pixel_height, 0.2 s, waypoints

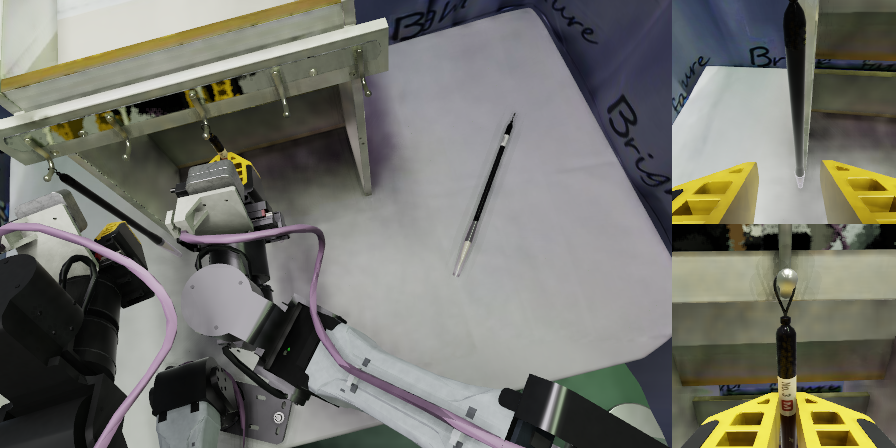R -167 447 236, -18 -4 98, 98 -2 18, 8. L -312 460 160, -35 48 80, 93 4 38, 32. Camera 719, -10 93 34, 99 11 0

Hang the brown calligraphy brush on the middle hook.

R228167271500500500524 L096239260501500500499
